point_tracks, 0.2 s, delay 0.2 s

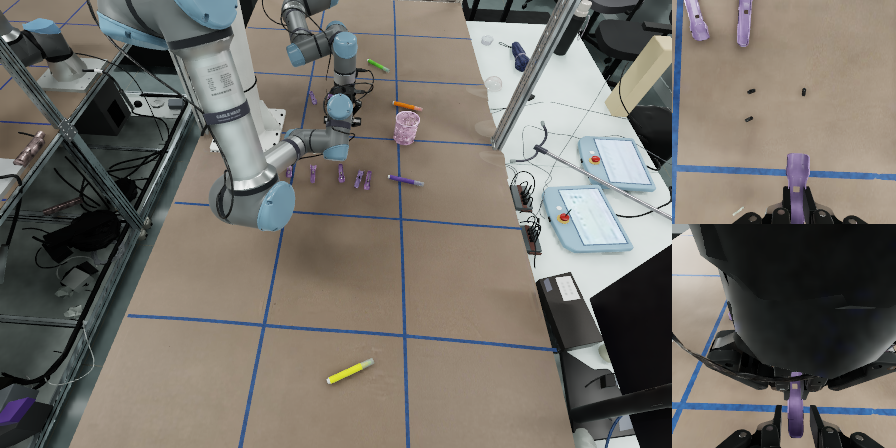R 27 -381 1375, 5 -10 99, 100 7 -4, 32. L 30 -406 1399, 0 56 83, 100 7 -4, 16. Camera 1005, 1 -56 -83
0: (342.1, 118.5, 1.256)
1: (336.3, 124.2, 1.376)
2: (349.8, 124.9, 1.374)
10: (344.3, 93.4, 1.299)
11: (348.3, 120.2, 1.398)
12: (339.1, 119.7, 1.399)

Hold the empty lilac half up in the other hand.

0: (342.1, 118.5, 1.259)
1: (340.5, 124.4, 1.378)
2: (345.7, 124.7, 1.377)
10: (344.3, 93.4, 1.300)
11: (346.2, 120.1, 1.398)
12: (341.1, 119.8, 1.399)
